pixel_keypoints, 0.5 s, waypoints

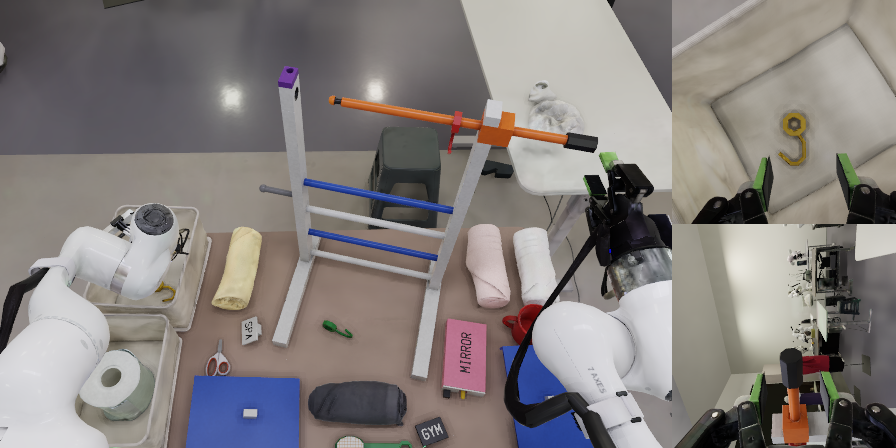R 414 -85 805, -4 -83 56, -1 56 83, 53. L -438 109 1253, -31 34 89, 50 -73 46, 61. Camera 1233, 0 -55 -84

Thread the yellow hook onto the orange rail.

R789515500774395497752442502 L322554518331561515313595517
